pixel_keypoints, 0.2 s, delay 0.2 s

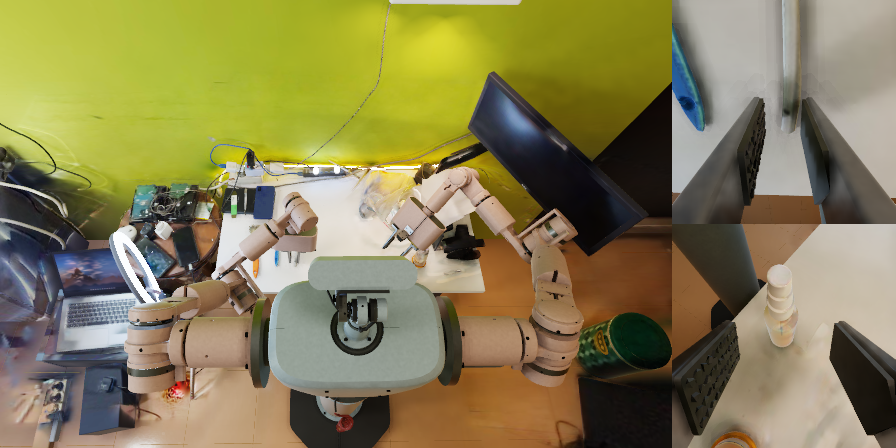R 187 93 1290, -52 70 49, -61 -70 37, 55. L -146 121 1369, -7 57 82, 100 6 5, 21. Camera 1291, 2 -47 -88

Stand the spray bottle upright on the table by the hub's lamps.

R568522520556573518540545520 L455502473465535472450532474
